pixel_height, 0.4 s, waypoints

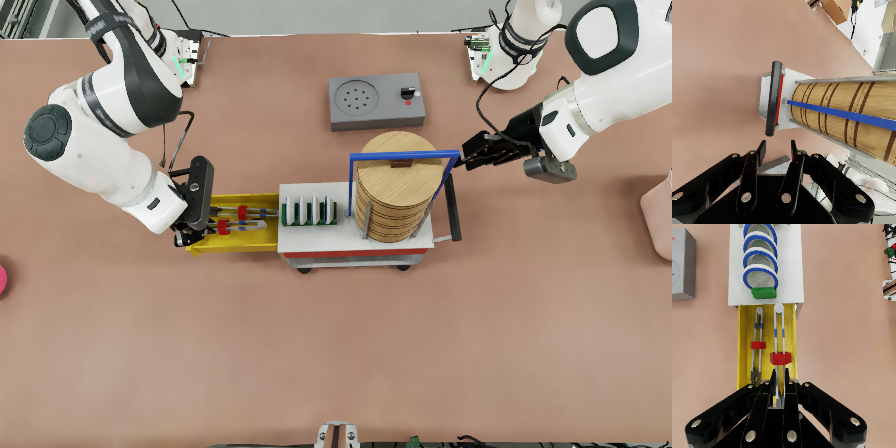R -279 712 263, 22 98 1, 3 0 -100, 16. L 243 659 376, -60 80 2, -79 -59 -15, 45. Camera 933, -2 94 35, 100 2 0

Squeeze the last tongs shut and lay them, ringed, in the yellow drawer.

R208226221500500500484 L469174267489508496501
